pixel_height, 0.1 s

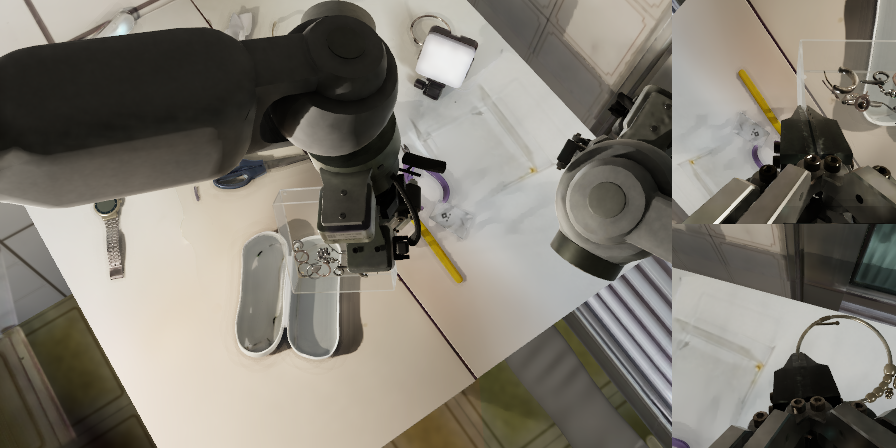R 326 704 382, 31 78 55, 86 1 -50, 3. L 77 701 269, 24 97 -5, -97 24 3, 2. Camera 841, 2 92 38, 100 -3 0

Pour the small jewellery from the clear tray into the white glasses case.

R596157137500500500497 L377257142506519499498
